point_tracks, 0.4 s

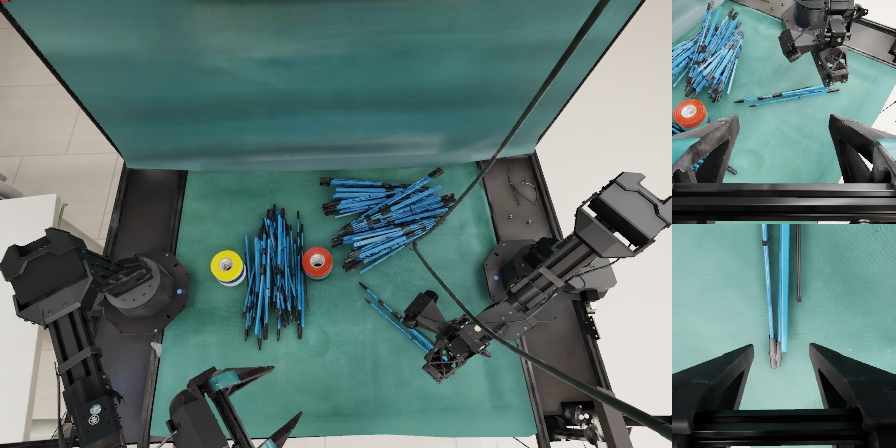R 243 290 886, 0 43 90, 68 -66 32, 38. L -79 244 565, 74 -27 62, 58 73 -37, 70. Camera 980, 0 -43 -90
0: (458.8, 344.3, 0.778)
1: (436.0, 362.7, 0.877)
2: (451.2, 343.0, 0.895)
10: (201.6, 445.8, 0.491)
11: (297.9, 422.6, 0.548)
12: (264.9, 366.8, 0.581)

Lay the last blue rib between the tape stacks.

0: (455.1, 346.9, 0.801)
1: (433.1, 365.2, 0.899)
2: (448.1, 345.9, 0.918)
10: (201.9, 446.0, 0.491)
11: (298.1, 422.8, 0.548)
12: (265.1, 366.9, 0.581)
